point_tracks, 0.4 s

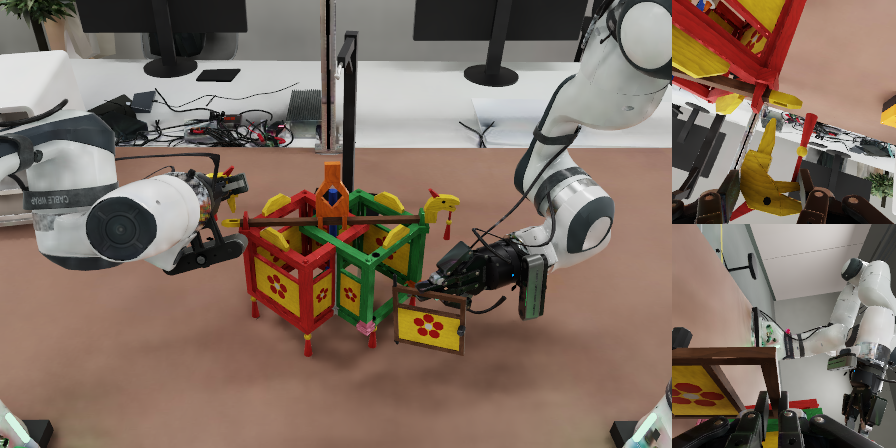R 142 107 946, -92 27 -29, -10 -86 -51, 9. L -191 -60 954, 12 -16 98, -95 28 16, 49. Camera 817, 1 -81 -59
0: (486.3, 267.9, 0.981)
1: (424.0, 296.7, 0.954)
2: (423.7, 282.6, 0.939)
10: (193.0, 196.0, 0.836)
11: (199.7, 193.4, 0.960)
12: (238.6, 181.3, 0.949)

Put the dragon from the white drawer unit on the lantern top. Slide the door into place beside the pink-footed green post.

0: (486.3, 267.7, 0.981)
1: (424.0, 294.6, 0.952)
2: (423.8, 284.7, 0.941)
10: (194.0, 196.7, 0.836)
11: (211.5, 191.9, 0.957)
12: (228.2, 186.7, 0.952)
